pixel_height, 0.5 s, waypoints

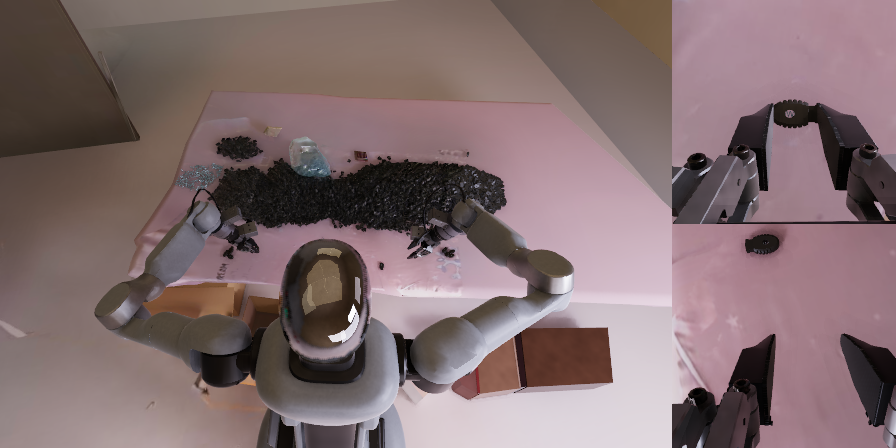R 272 1205 685, -48 88 4, 15 4 99, 42. L -305 1203 704, 39 91 13, 32 -1 -95, 29. Camera 1273, 0 83 56, 100 0 0

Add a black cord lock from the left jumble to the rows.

R435246069479537452501 L295255068500516497494
